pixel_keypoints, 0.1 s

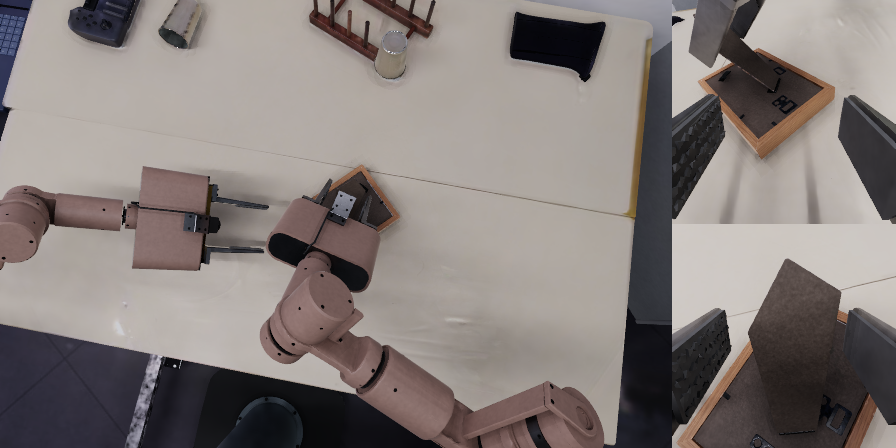R 18 -45 818, 23 -54 81, 92 40 0, 63. L -129 7 801, 91 10 40, -10 99 -1, 63. Camera 895, -1 -17 -99

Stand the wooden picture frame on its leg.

R494518503487443503535475503 L346496500419547500424467500
